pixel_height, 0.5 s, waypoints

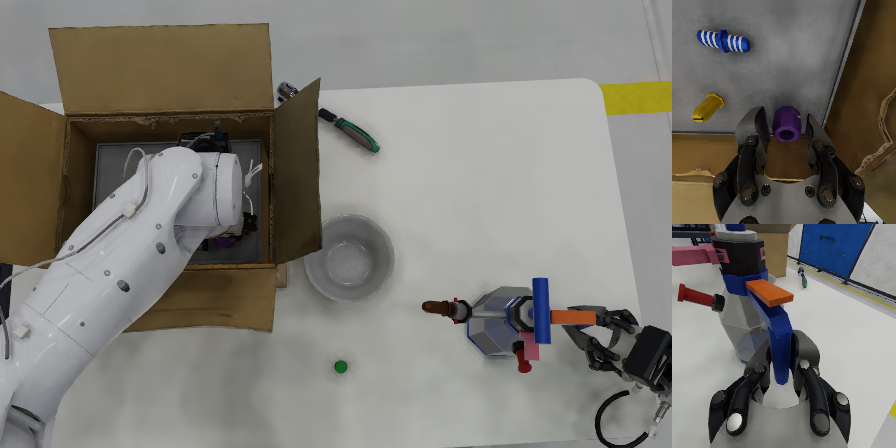R 331 874 86, -83 10 55, 54 -6 84, 17. L -161 858 206, -2 100 7, 100 2 4, 47. Camera 970, 0 97 25, 100 0 0

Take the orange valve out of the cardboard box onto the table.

R569317097500500499483 L210226155500500500501
